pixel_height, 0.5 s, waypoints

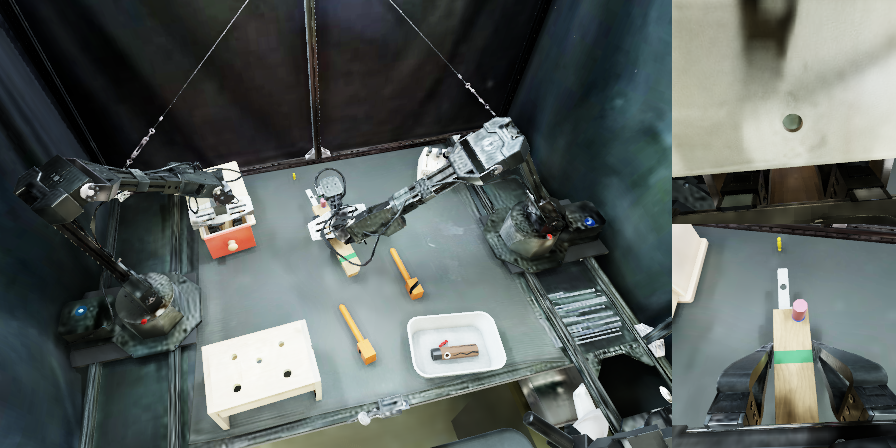R -32 853 680, -32 65 69, 91 1 41, 41. L -291 875 649, -7 98 17, 94 1 34, 26. Camera 905, -1 79 61, 100 1 0

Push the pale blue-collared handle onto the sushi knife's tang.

R326218052500500500484 L229236040500499500474
